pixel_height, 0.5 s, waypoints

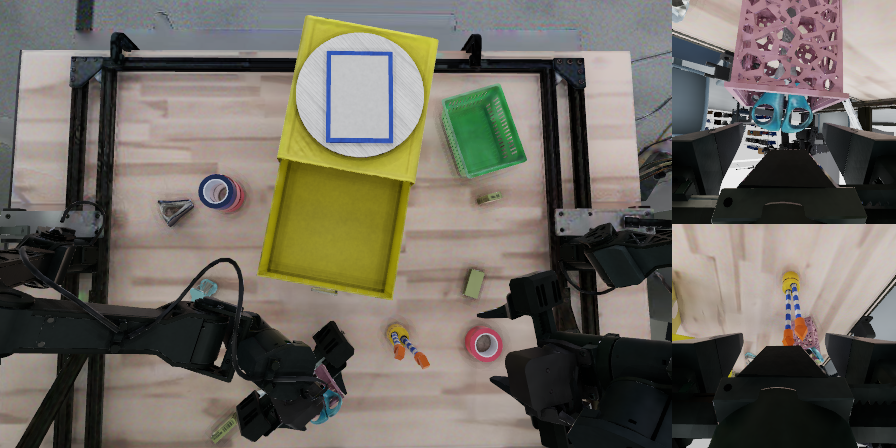R 211 479 -121, -49 87 -8, 17 0 -98, 78. L -14 579 -231, 53 51 -68, 77 7 64, 76. Camera 699, 2 100 8, 100 -2 0

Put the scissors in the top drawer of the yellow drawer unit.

R494347219500500500501 L327412111499499500460
